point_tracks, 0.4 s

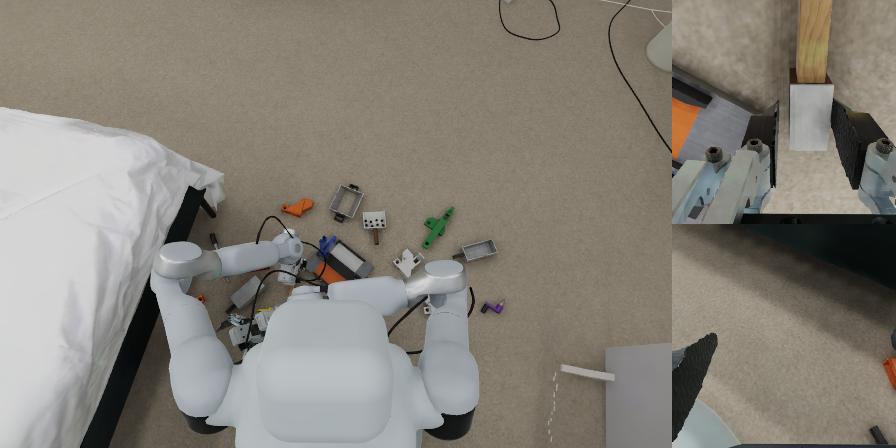R -310 342 1100, -81 48 35, -37 -87 33, 101. L -148 168 1505, 1 32 95, -99 -14 6, 31. Camera 1495, 0 -34 -94
0: (254.7, 332.8, 1.059)
1: (228.6, 371.6, 1.080)
2: (216.1, 328.5, 1.120)
10: (292.8, 261.7, 1.391)
11: (289.6, 268.2, 1.506)
12: (303.2, 270.1, 1.504)

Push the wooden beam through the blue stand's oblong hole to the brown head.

0: (254.8, 332.8, 1.059)
1: (228.6, 371.7, 1.080)
2: (216.1, 328.6, 1.120)
10: (292.5, 261.0, 1.391)
11: (292.0, 268.1, 1.505)
12: (299.8, 269.3, 1.503)
